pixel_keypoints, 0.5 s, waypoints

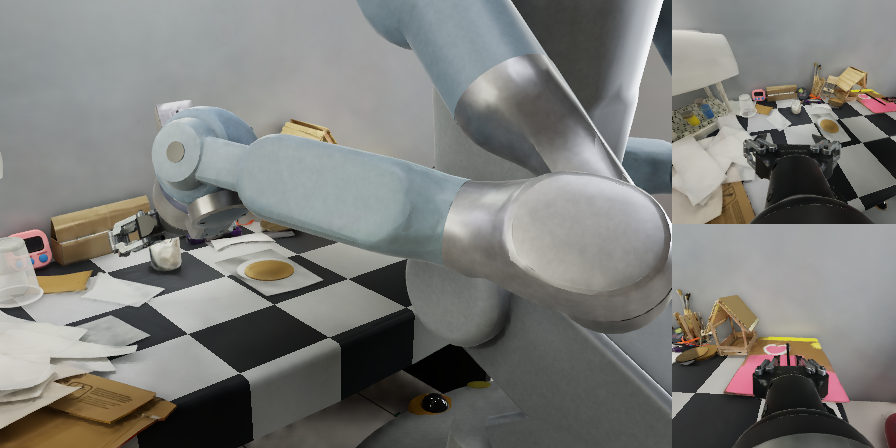R 151 -83 1493, -62 11 78, 74 -23 63, 33. L -215 28 952, -33 30 89, 90 -19 40, 104. Camera 484, 1 -94 -34

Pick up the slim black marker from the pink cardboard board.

R609434522558451522573444519
